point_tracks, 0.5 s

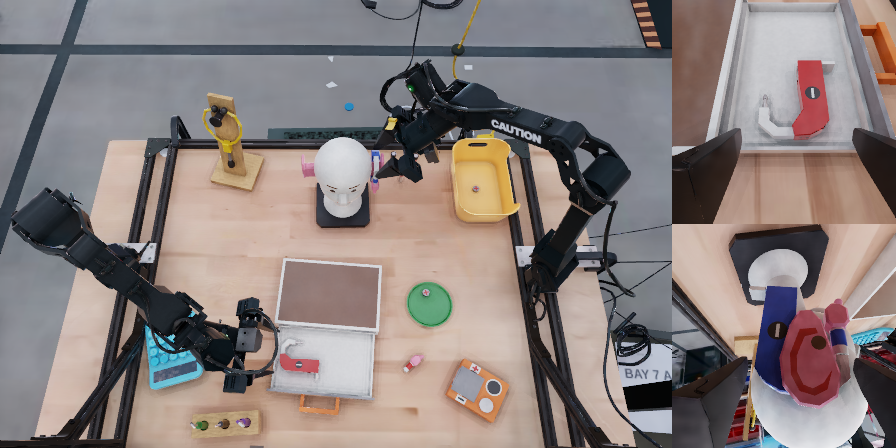R 93 -136 988, -70 43 58, 2 82 -58, 77. L -134 262 951, 71 34 61, -8 91 -41, 78. Camera 1031, -1 -40 -91
0: (424.4, 130.1, 0.919)
1: (377.6, 144.3, 1.016)
2: (380.9, 177.6, 0.960)
10: (220.7, 339.9, 0.878)
11: (267.7, 375.6, 0.931)
12: (274.5, 327.1, 0.971)

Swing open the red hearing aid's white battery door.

0: (433.7, 124.7, 0.902)
1: (385.1, 139.5, 1.000)
2: (388.9, 173.5, 0.943)
10: (220.7, 339.9, 0.878)
11: (267.6, 376.0, 0.931)
12: (274.5, 326.9, 0.972)
